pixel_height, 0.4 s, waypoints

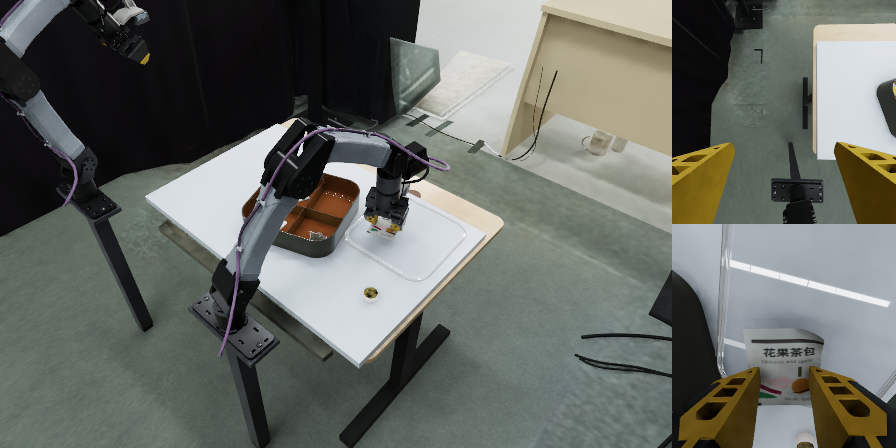R 127 852 898, 4 99 14, 92 2 -40, 43. L -540 576 1264, 31 88 37, 76 1 -65, 93. Camera 903, 0 69 72, 100 0 0

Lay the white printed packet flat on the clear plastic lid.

R385228029504497496495 L133053327
